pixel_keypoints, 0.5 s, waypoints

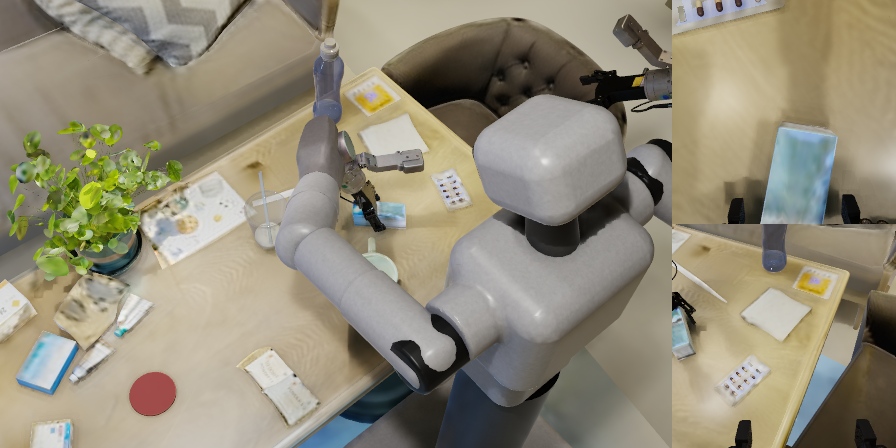R 472 -251 1631, -73 0 69, 46 -74 49, 70. L 88 -26 1817, 39 43 81, 14 84 -52, 69. Camera 1521, 0 -56 -83

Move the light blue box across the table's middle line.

L520443502545510500537454502
